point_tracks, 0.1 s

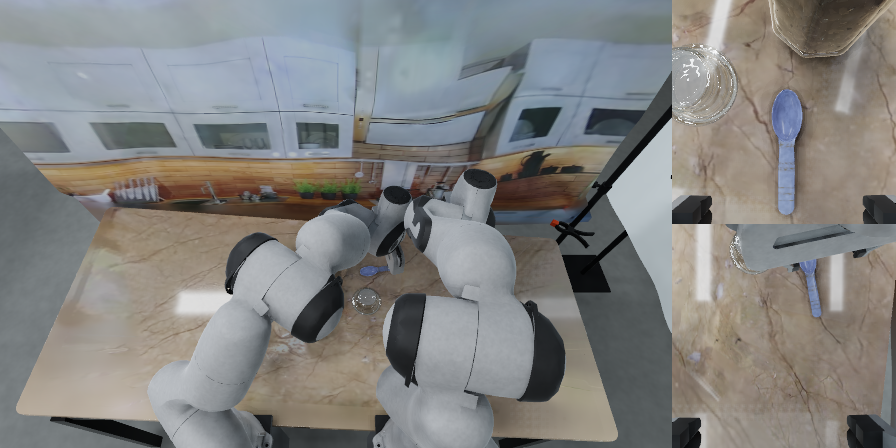R 307 61 1087, 1 56 83, -2 -83 56, 78. L 153 86 1233, 0 56 83, -22 -81 55, 78. Camera 1191, 0 -56 -83
0: (460.9, 221.4, 0.987)
1: (453.1, 262.6, 1.059)
2: (446.7, 231.4, 1.114)
10: (390.2, 230.5, 1.134)
11: (381.5, 238.7, 1.260)
12: (390.8, 265.8, 1.206)

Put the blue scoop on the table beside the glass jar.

0: (460.9, 221.4, 0.987)
1: (453.1, 262.6, 1.059)
2: (446.6, 231.4, 1.114)
10: (389.9, 230.4, 1.133)
11: (381.2, 238.8, 1.259)
12: (390.4, 265.8, 1.206)
